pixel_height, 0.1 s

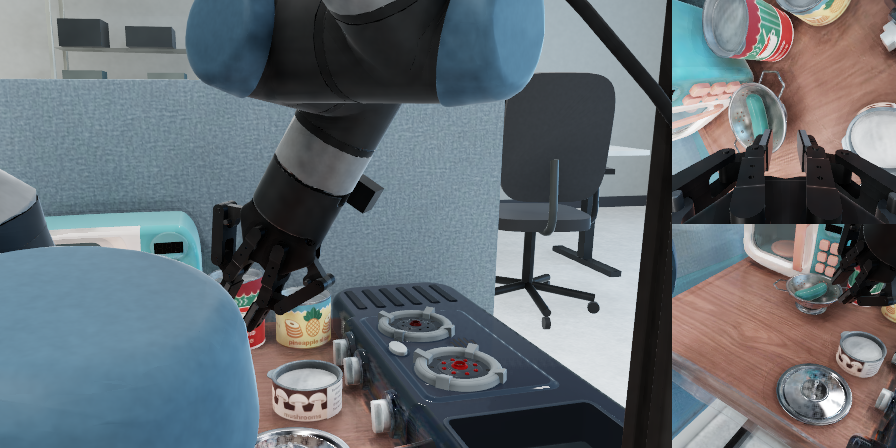R -93 197 571, -47 86 21, 79 51 -34, 24. Camera 287, 0 20 98, 100 0 0

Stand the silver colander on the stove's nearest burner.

R239307089500500500500
